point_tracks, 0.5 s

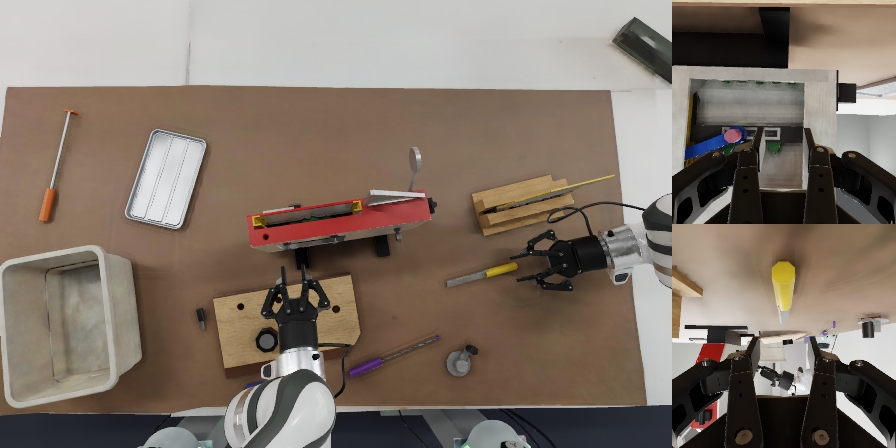R 422 103 821, -86 27 43, 25 96 -12, 47. L -89 99 741, -13 -85 52, -99 14 -1, 37. Camera 885, 3 -13 -99
0: (578.1, 256.1, 0.770)
1: (513.9, 254.2, 0.825)
2: (522.8, 282.6, 0.817)
10: (297.4, 328.7, 0.678)
11: (279.8, 273.2, 0.740)
12: (307.1, 269.3, 0.741)

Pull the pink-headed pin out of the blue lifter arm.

0: (578.0, 256.0, 0.770)
1: (513.8, 254.0, 0.825)
2: (522.8, 282.6, 0.817)
10: (328.8, 313.8, 0.673)
11: (307.2, 260.0, 0.736)
12: (334.7, 255.9, 0.739)
